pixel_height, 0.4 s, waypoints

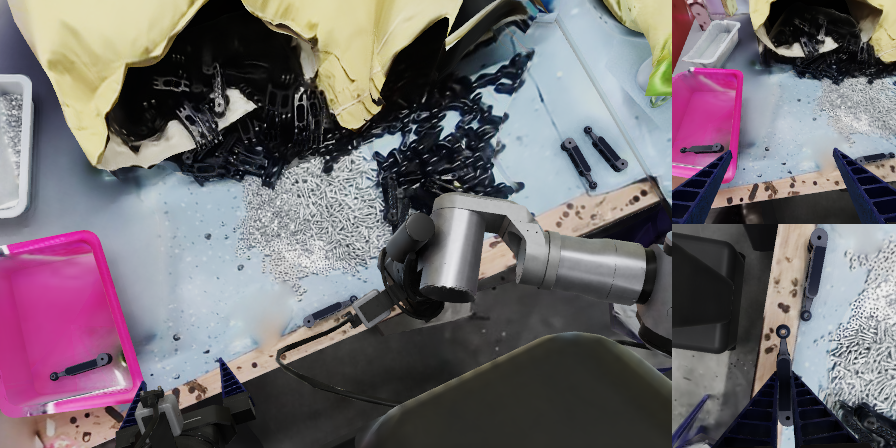R 94 1035 98, -21 97 -15, -57 0 82, 14. L -202 872 -29, -24 57 78, 96 1 29, 103. Camera 1095, 0 98 20, 100 0 0

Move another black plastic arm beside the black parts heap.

R395293046500512500486
